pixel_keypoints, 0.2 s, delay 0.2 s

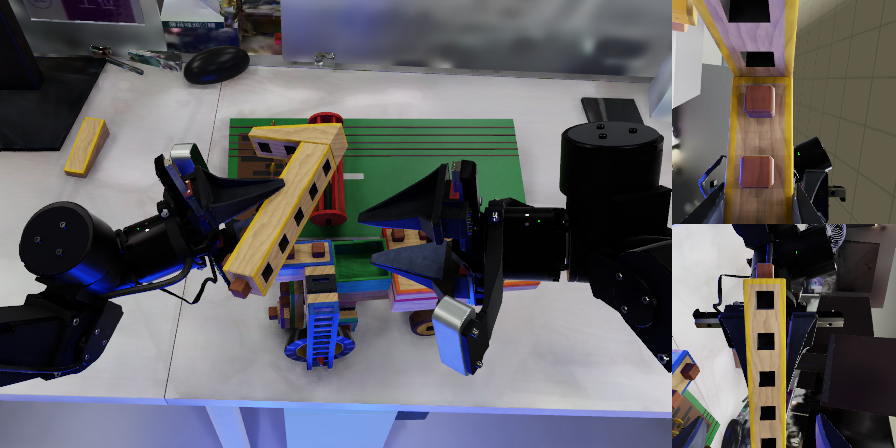R 37 12 494, -95 -2 31, -23 -64 -73, 52. L -55 -22 554, 93 -37 3, -23 -64 -73, 31. Camera 701, 4 -57 -82

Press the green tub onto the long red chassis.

R632523537501551531483477541 L325536500439454521446475480
